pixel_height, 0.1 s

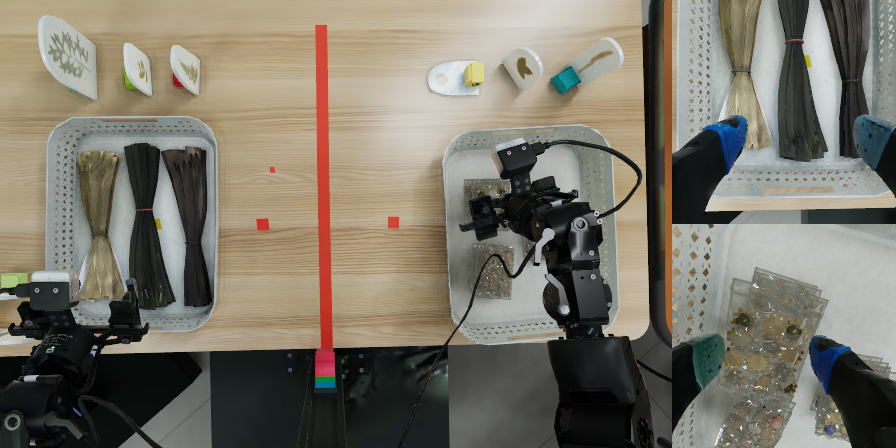R 255 780 35, -10 97 22, 96 3 29, 54. L -306 702 -84, 0 82 57, 100 -1 0, 70. Camera 855, 1 100 0, 100 -1 0

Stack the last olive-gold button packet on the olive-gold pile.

R496199066499499500461 L103285153500500500500
